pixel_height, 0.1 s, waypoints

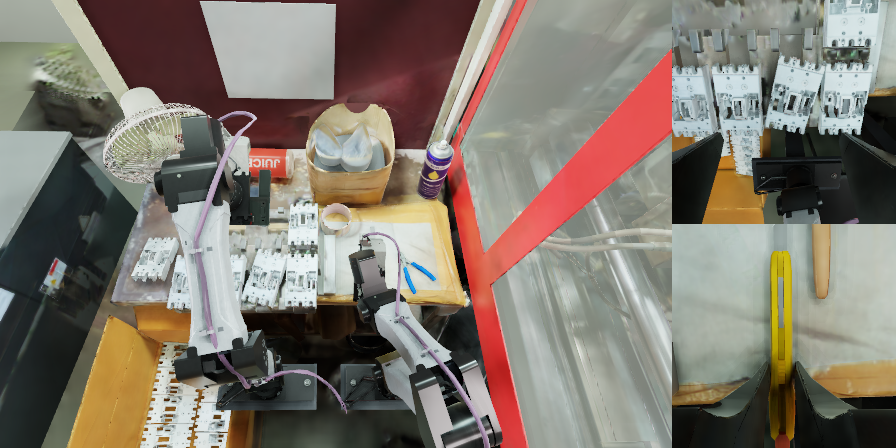R 102 902 313, 4 79 61, 100 -3 -2, 19. L -172 613 349, 2 90 44, 100 -2 -1, 87. Camera 921, 2 87 49, 100 -2 0

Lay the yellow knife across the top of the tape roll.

R367275076507499503498 L240219308
